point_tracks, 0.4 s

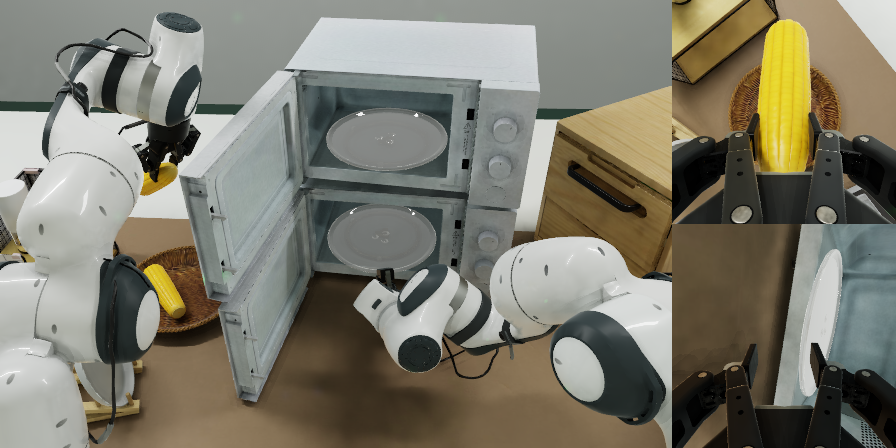R 100 140 1298, -10 -20 98, -11 -97 -21, 52. L -340 -103 1195, -28 62 74, 69 -40 60, 41. Camera 967, -4 -79 -61
0: (393.5, 308.0, 1.181)
1: (384.5, 305.3, 1.305)
2: (381.2, 273.4, 1.291)
10: (168.4, 127.2, 1.106)
11: (176.7, 166.5, 1.213)
12: (150.0, 177.3, 1.176)

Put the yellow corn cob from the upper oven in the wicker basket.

0: (393.2, 305.9, 1.185)
1: (383.3, 303.8, 1.309)
2: (380.3, 271.7, 1.295)
10: (163.9, 157.3, 1.162)
11: (176.2, 197.6, 1.258)
12: (166.9, 202.1, 1.248)
